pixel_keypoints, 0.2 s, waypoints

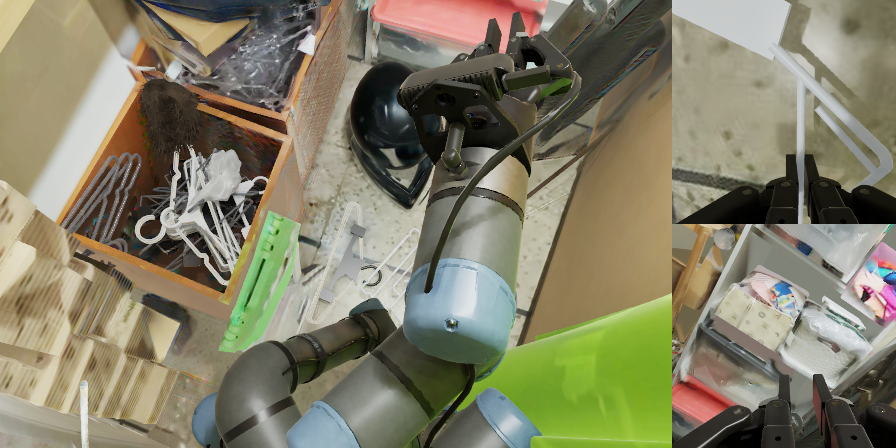R 164 -186 540, 26 -84 48, 82 -6 -56, 17. L 231 286 1393, 0 7 100, -30 95 -7, 6. Camera 1445, 0 -33 -94

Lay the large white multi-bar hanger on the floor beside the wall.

R653354500648222502690205498 L600682507590677507592666506
